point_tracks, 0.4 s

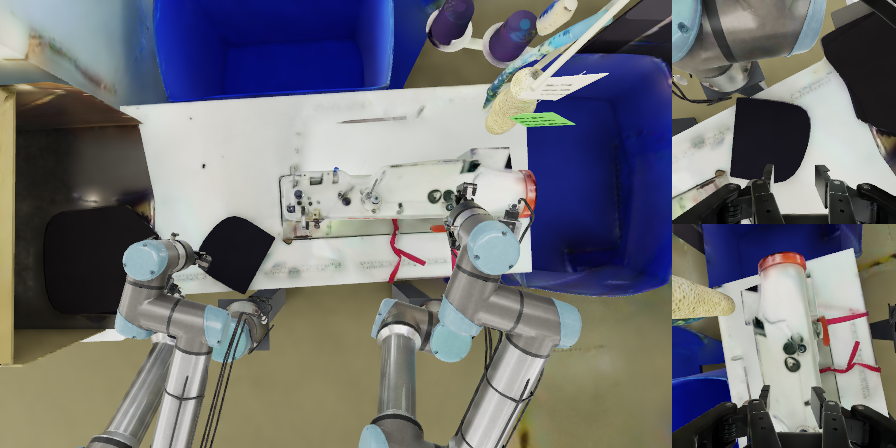R 259 -35 1002, 5 -24 97, -14 96 24, 44. L -369 75 1190, 0 1 100, -92 -40 1, 45. Camera 1459, 0 -2 -100
0: (467.3, 220.8, 0.886)
1: (457.5, 193.7, 0.994)
2: (451.5, 222.2, 1.010)
10: (178.0, 255.4, 1.070)
11: (182.7, 247.9, 1.190)
12: (205.5, 257.8, 1.190)

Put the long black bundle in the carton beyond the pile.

0: (473.6, 220.2, 0.885)
1: (463.5, 193.0, 0.993)
2: (456.5, 221.9, 1.009)
10: (181.9, 254.4, 1.077)
11: (186.4, 247.1, 1.197)
12: (208.6, 257.7, 1.197)
